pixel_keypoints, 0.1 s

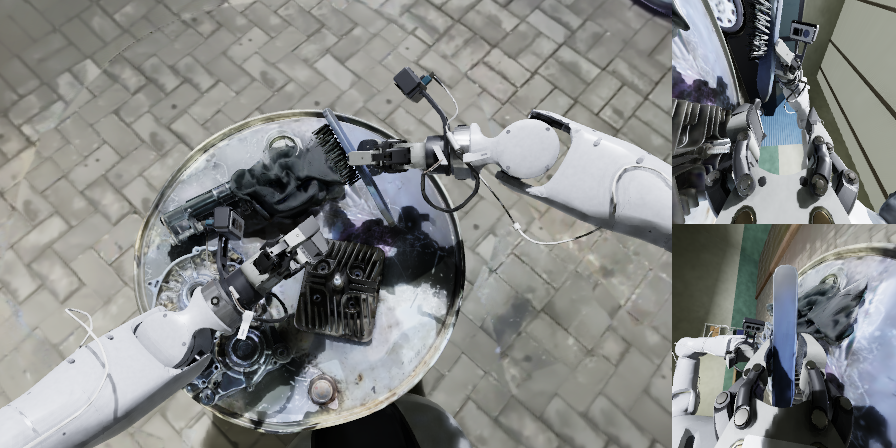R 33 -104 680, -94 -1 35, 35 -17 92, 32. L -31 11 625, 78 -62 10, -9 -27 -96, 57. Camera 765, -1 -29 -96

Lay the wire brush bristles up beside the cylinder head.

R595410499515404509519407467 L417586502479497498485518505
